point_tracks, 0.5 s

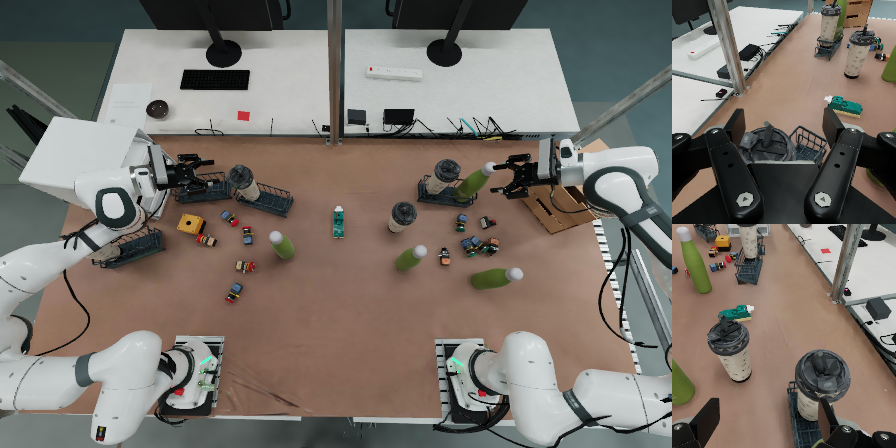R 519 -149 905, -72 1 69, 26 -92 29, 83. L -402 -175 907, 87 -21 45, 35 90 -25, 71. Camera 1168, 1 -30 -95
0: (536.7, 174.2, 0.822)
1: (490.7, 192.9, 0.890)
2: (493.7, 166.0, 0.920)
10: (174.5, 176.4, 0.853)
11: (218.7, 183.4, 0.896)
12: (212.2, 160.1, 0.919)

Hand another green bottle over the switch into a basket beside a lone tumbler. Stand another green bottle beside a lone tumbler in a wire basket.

0: (491.6, 201.8, 0.912)
1: (459.8, 228.1, 0.946)
2: (449.6, 200.0, 0.978)
10: (201.2, 179.7, 0.791)
11: (235.1, 207.8, 0.863)
12: (240.7, 182.7, 0.890)
